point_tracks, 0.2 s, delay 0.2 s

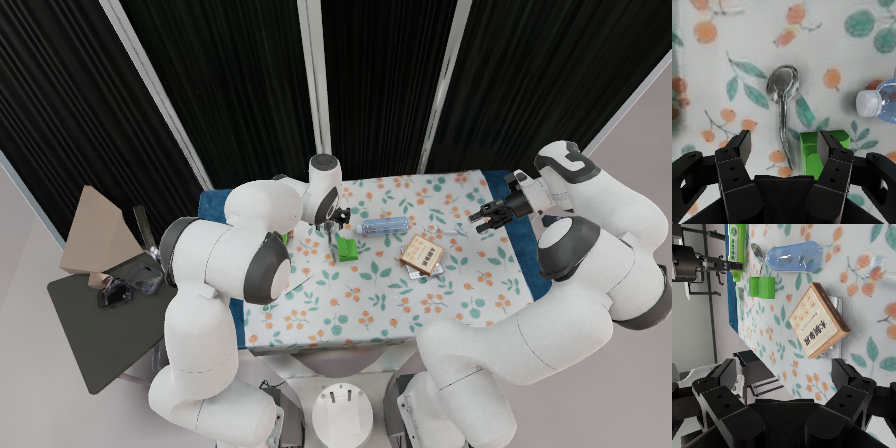R 413 2 1137, -81 44 38, 54 33 78, 85. L -21 8 1249, 3 51 86, 100 -5 0, 60. Camera 1174, -2 -51 -86
0: (515.0, 206.2, 1.091)
1: (470.3, 218.8, 1.096)
2: (479.4, 230.3, 1.177)
10: (327.9, 206.5, 1.146)
11: (341.6, 225.9, 1.249)
12: (317.3, 227.1, 1.249)

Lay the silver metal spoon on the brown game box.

0: (514.9, 206.1, 1.091)
1: (470.2, 218.6, 1.095)
2: (479.2, 230.2, 1.177)
10: (327.9, 206.9, 1.148)
11: (341.7, 226.3, 1.251)
12: (317.4, 227.5, 1.251)
